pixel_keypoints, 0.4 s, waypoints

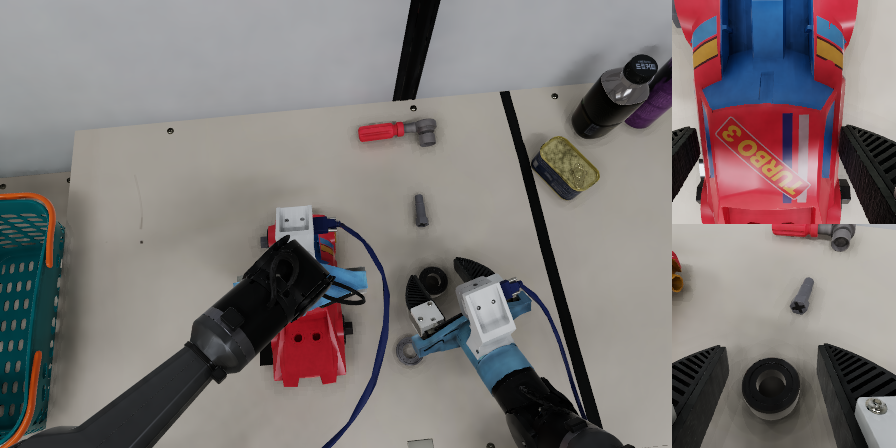R 151 77 686, -32 -60 74, 93 -35 12, 61. L -46 95 677, -2 18 98, 100 -7 3, 95. Camera 723, -1 -33 -94

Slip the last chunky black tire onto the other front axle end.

R646672500578592500625564500 L464591500494595499443600501
